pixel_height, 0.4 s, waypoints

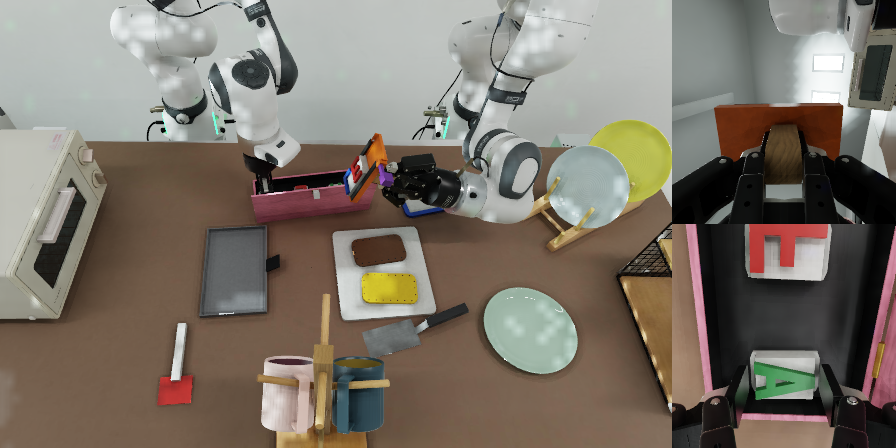R -144 867 719, 0 100 0, 21 0 -98, 54. L 92 633 582, -92 -38 -10, -38 93 -4, 25. Camera 894, 2 81 59, 100 -3 0

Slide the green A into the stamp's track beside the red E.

R267195029500500501460 L377173261500500500475
